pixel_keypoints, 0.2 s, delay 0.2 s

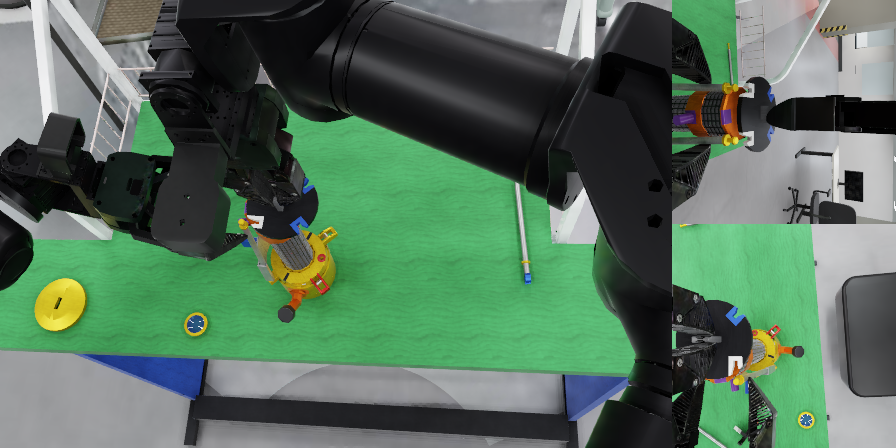R -62 -29 688, 16 38 91, -98 -7 20, 6. L -95 -11 747, 98 17 4, -14 92 -37, 57. Camera 874, -16 -39 -91

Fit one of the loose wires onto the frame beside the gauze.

R400378513443461511426460510 L315460500415507510421465490
